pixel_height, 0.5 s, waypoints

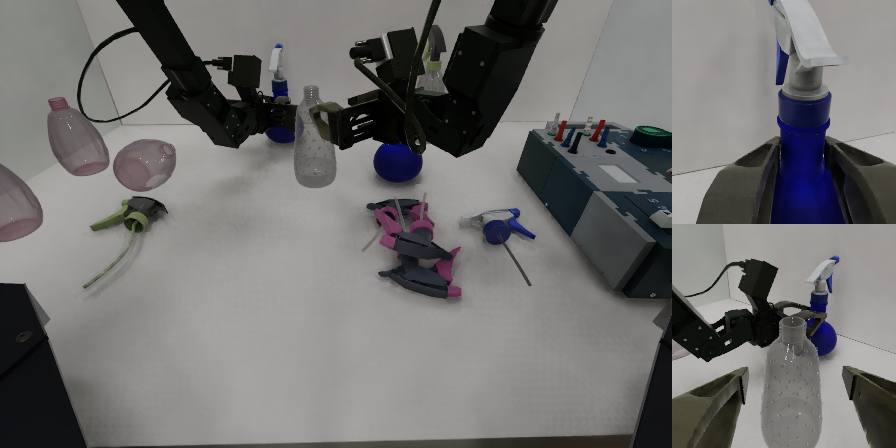R -2 164 500, -61 11 79, 79 -1 61, 67. L -121 228 735, 30 6 95, 95 -1 -30, 28. Camera 310, -1 60 80, 100 1 0

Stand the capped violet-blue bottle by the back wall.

R337111142499500499501 L281103082500500500528
